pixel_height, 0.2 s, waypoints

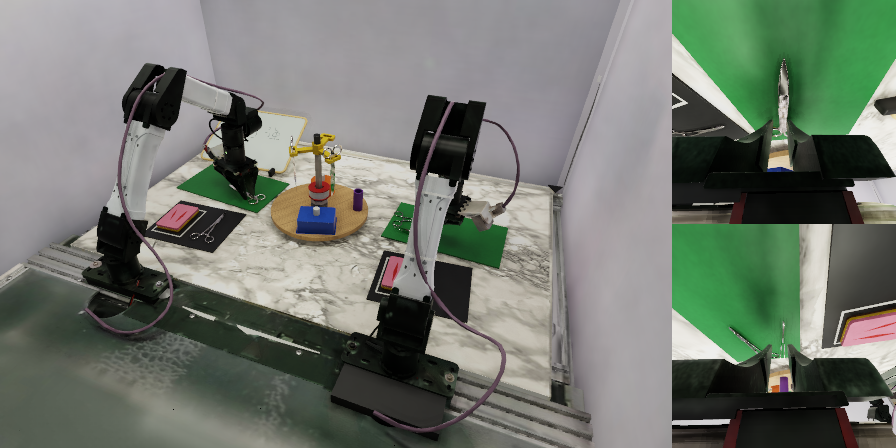R 227 626 845, 0 100 -1, -54 -1 -84, 27. L -255 654 1040, -5 100 1, 63 3 78, 24. Camera 673, 0 59 80, 100 0 0

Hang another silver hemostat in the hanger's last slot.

R425236018501503500499 L244182052506496502502
